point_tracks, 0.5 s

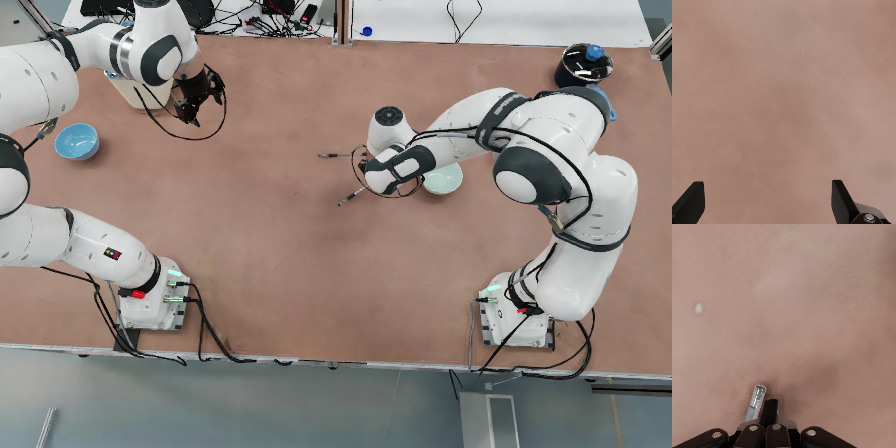R 127 -134 1260, 0 38 93, 83 52 -21, 0. L -356 -306 1070, 0 38 93, 58 -76 31, 89. Camera 1133, 0 -38 -93
0: (378.2, 164.4, 1.148)
1: (371.9, 181.8, 1.262)
2: (377.2, 184.9, 1.257)
10: (194.1, 84.1, 0.959)
11: (221.9, 102.1, 1.087)
12: (195.4, 128.0, 1.054)

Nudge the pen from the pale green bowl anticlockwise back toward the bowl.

0: (374.5, 161.1, 1.158)
1: (368.7, 179.1, 1.271)
2: (374.2, 181.4, 1.268)
10: (194.2, 84.2, 0.959)
11: (221.9, 102.1, 1.087)
12: (195.5, 128.0, 1.054)
